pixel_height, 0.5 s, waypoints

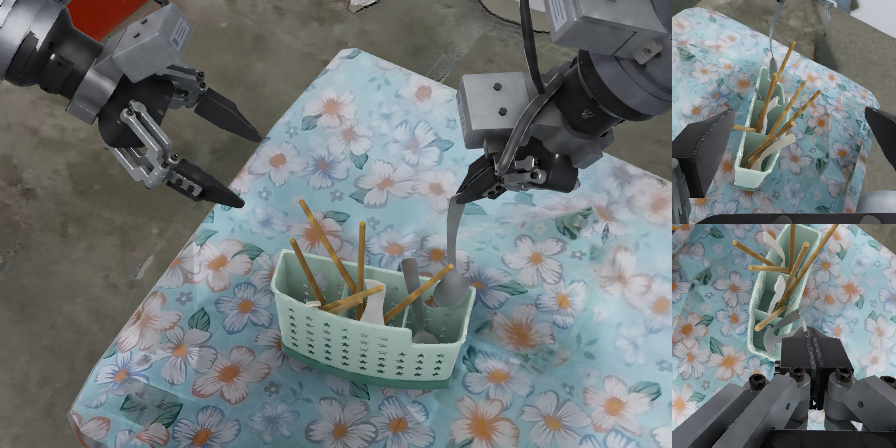R 106 565 409, -45 89 10, -7 -14 99, 3. L -72 541 420, 81 54 -22, -9 -25 -96, 86. Camera 868, 0 83 56, 100 0 0

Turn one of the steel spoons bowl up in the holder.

R477158362505504499497 L248168329489499502495
